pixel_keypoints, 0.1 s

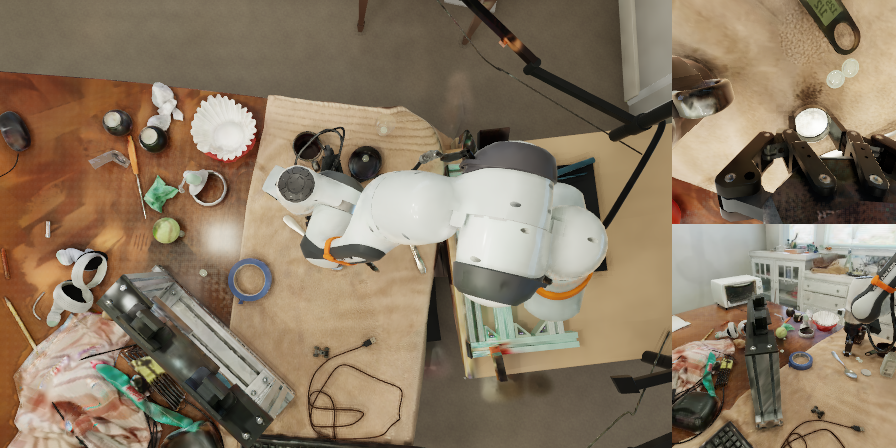R -71 -44 1245, 1 8 100, 25 96 -8, 44. Camera 1252, -1 -8 -100

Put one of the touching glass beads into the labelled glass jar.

R470466501469452501477496500
